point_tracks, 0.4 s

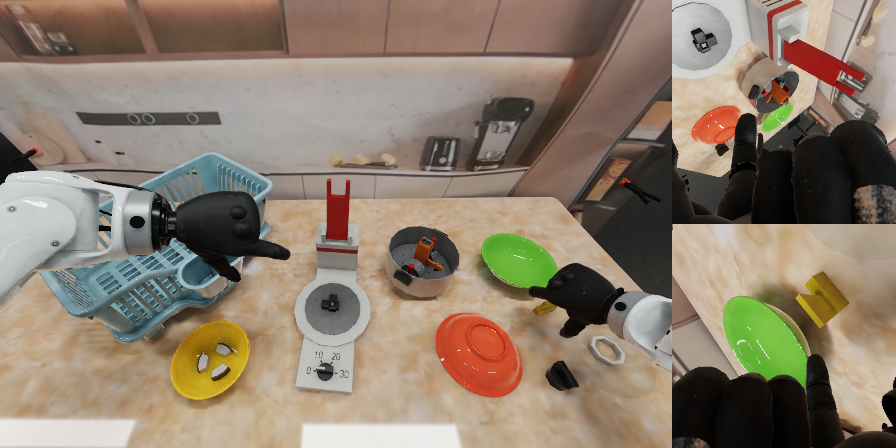R 465 177 582, 23 65 73, 23 69 -68, 69, tips -30 -111 192, -23 -189 192, -10 -141 106, 3 -138 95, 18 -131 88. L -131 50 454, 17 64 75, 89 -42 16, 63, tips -25 117 187, -19 194 186, -14 141 92, 4 140 85, 17 139 82. Camera 615, 0 -70 -71
0: (584.3, 280.5, 0.494)
1: (544.2, 290.9, 0.613)
2: (577.5, 329.8, 0.552)
3: (-0.030, -0.111, 0.192)
4: (-0.023, -0.189, 0.192)
5: (-0.010, -0.141, 0.106)
6: (0.003, -0.138, 0.095)
7: (0.018, -0.131, 0.088)
10: (219.8, 203.3, 0.364)
11: (278.7, 243.8, 0.461)
12: (230.7, 266.2, 0.448)
13: (-0.025, 0.117, 0.187)
14: (-0.019, 0.194, 0.186)
15: (-0.014, 0.141, 0.092)
16: (0.004, 0.140, 0.085)
17: (0.017, 0.139, 0.082)

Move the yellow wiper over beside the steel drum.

0: (573.0, 279.9, 0.508)
1: (535.9, 289.4, 0.628)
2: (569.0, 328.3, 0.564)
3: (-0.029, -0.112, 0.192)
4: (-0.022, -0.189, 0.192)
10: (219.9, 203.4, 0.365)
11: (279.5, 243.5, 0.462)
12: (229.9, 266.6, 0.448)
13: (-0.024, 0.117, 0.187)
